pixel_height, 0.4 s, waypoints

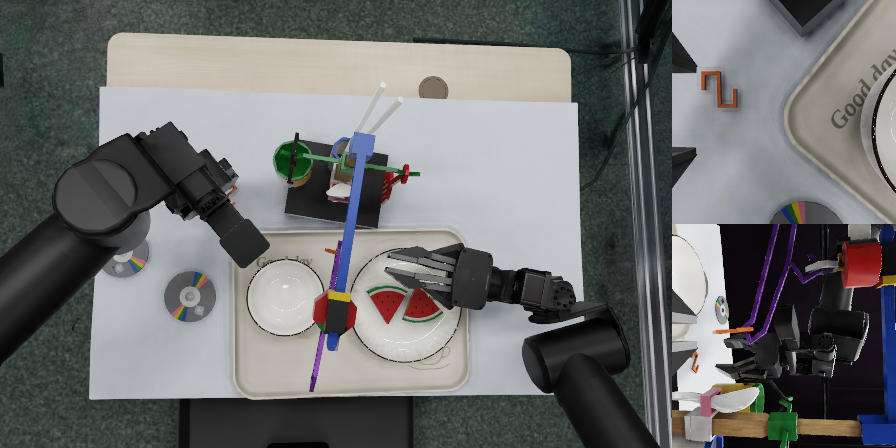R 142 722 -14, -98 5 20, 21 3 98, 13. L -126 806 90, -1 100 -1, -76 -2 -64, 56. Camera 867, 8 100 6, 100 -8 0

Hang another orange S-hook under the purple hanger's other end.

R399264145500500500501 L230198011501500499501
